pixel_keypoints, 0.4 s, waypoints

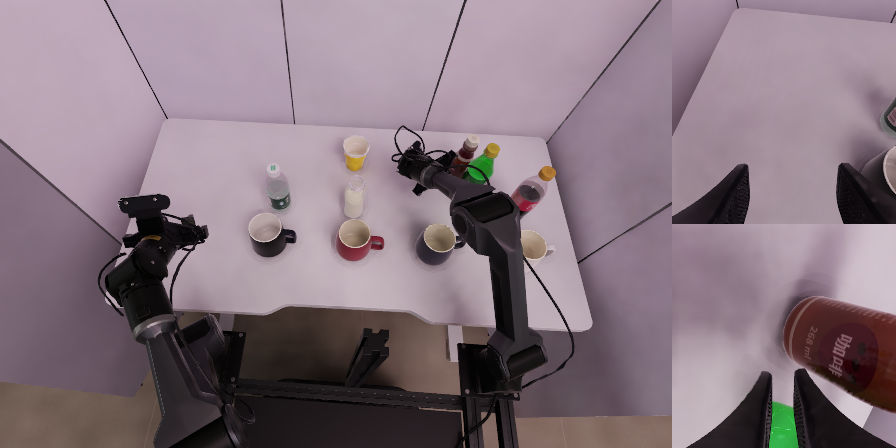R 297 -130 1059, 56 4 83, 63 -68 -39, 11. L -318 -3 761, -12 -36 93, 99 -11 9, 49. Camera 925, 2 -46 -89

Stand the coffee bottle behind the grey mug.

R598411516608424515614415517 L323535500362495501323501500
